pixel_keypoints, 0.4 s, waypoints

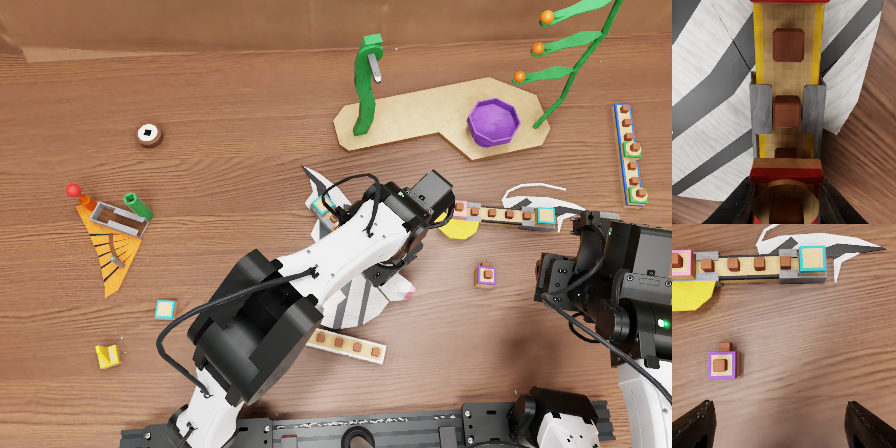R 332 69 732, 6 -16 99, 99 11 -4, 63. L 78 70 857, 0 33 94, 77 -60 21, 30. Camera 888, 0 -34 -94

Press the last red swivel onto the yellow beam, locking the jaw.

R762606500694565500755575500 L551532511549557505540568513
